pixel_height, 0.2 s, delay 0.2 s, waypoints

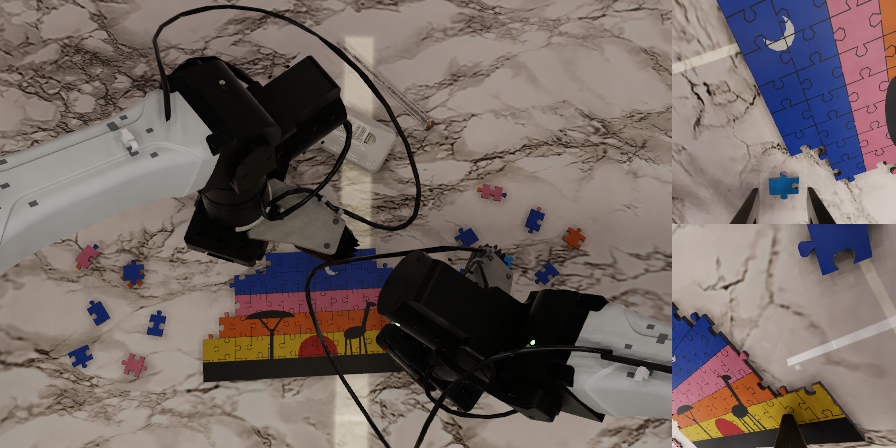R 78 843 164, -36 91 19, 72 40 -57, 0. L -73 836 269, 0 100 -4, -30 -4 -95, 29. Camera 859, 2 95 32, 100 -2 0

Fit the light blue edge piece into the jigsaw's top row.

R408349012498500497500 L240240012500500502501
